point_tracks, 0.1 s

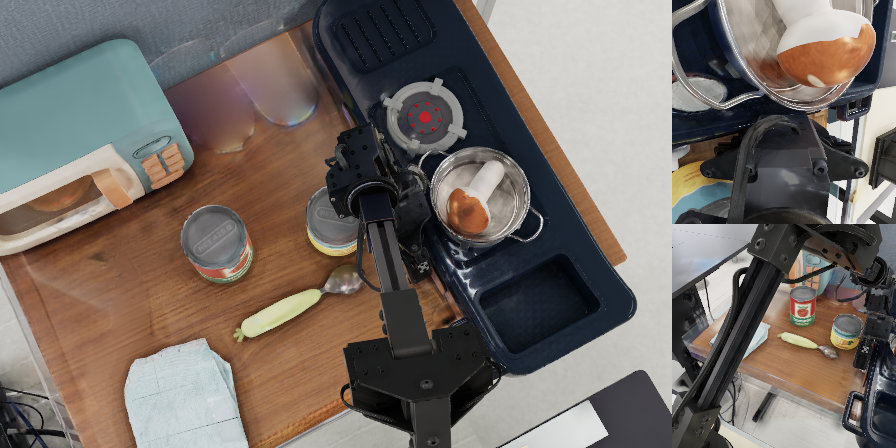R 78 37 983, 35 69 64, 36 53 -77, 38. Camera 992, 0 -23 -97
0: (373.2, 176.6, 0.906)
1: (399.5, 244.6, 1.005)
2: (423.1, 275.5, 0.961)

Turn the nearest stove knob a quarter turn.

0: (371.2, 176.5, 0.906)
1: (398.4, 245.3, 1.003)
2: (420.1, 273.8, 0.962)
